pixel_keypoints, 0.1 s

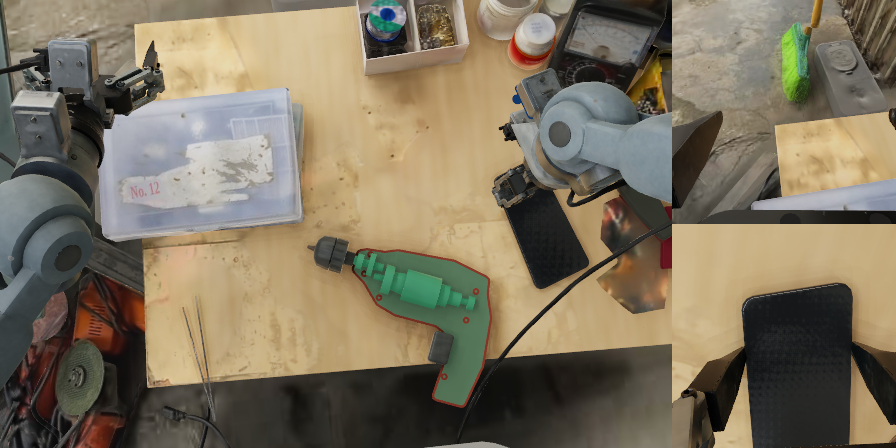R 259 -43 1186, 1 19 98, 93 -37 7, 71. L -255 -205 977, 3 -72 70, 100 3 -1, 101. Camera 1168, 0 -19 -98

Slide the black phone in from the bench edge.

R710420500653475500726430500
